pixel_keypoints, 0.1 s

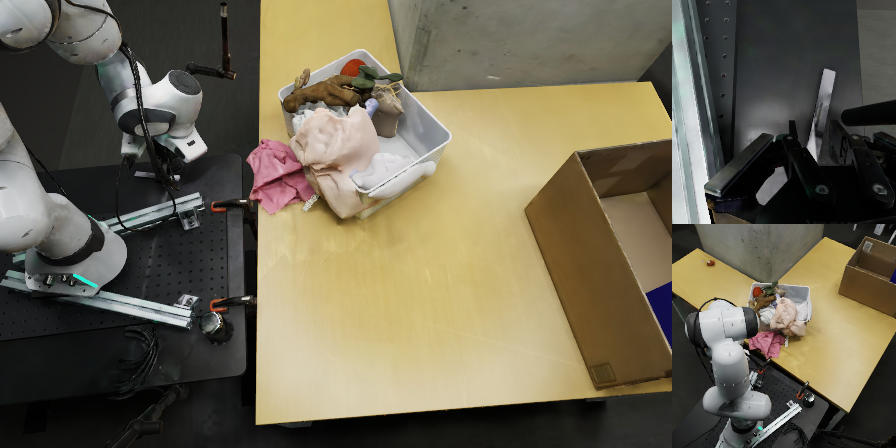R -474 -137 1158, -46 46 76, -13 -88 46, 39. Camera 1017, 1 -45 -89

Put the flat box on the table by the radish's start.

R336390519328439520328416516
